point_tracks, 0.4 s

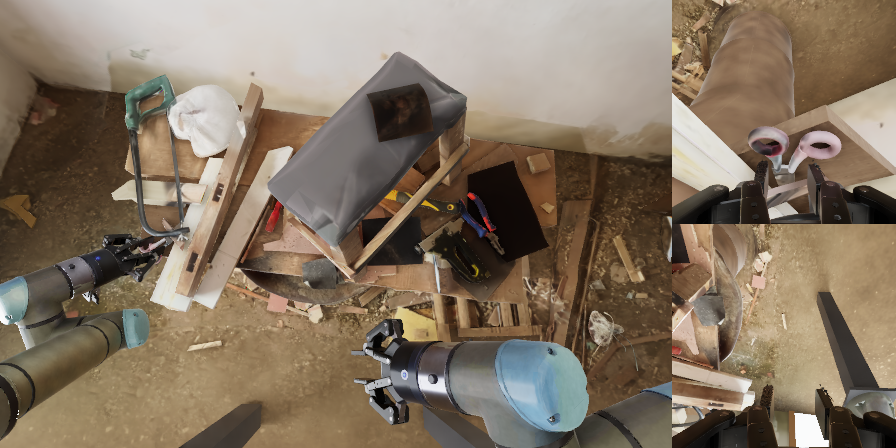R 41 220 620, -50 24 83, 3 96 -27, 37. L -443 53 978, 48 -30 82, -74 -65 19, 35. Camera 977, 0 -27 -96
0: (413.6, 371.4, 0.520)
1: (361.6, 347.5, 0.628)
2: (363.2, 386.3, 0.613)
10: (107.3, 264.6, 0.879)
11: (146.7, 238.2, 0.983)
12: (161.4, 253.1, 0.972)

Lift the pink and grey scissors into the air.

0: (413.7, 371.5, 0.521)
1: (361.7, 347.7, 0.628)
2: (363.3, 386.2, 0.613)
10: (114.0, 261.3, 0.891)
11: (152.0, 235.3, 0.996)
12: (166.9, 250.4, 0.985)
